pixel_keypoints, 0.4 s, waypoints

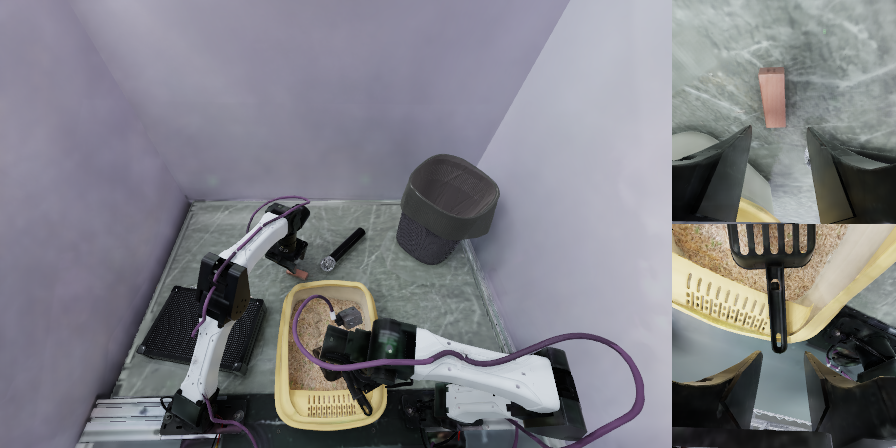R 62 350 592, -13 52 84, 90 -30 32, 44. L -137 136 908, -15 57 81, 38 -72 58, 54. Camera 858, 3 -63 -78

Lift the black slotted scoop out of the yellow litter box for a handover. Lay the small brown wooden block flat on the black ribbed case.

R535737523515754515537733512 L461532494463548490454571495
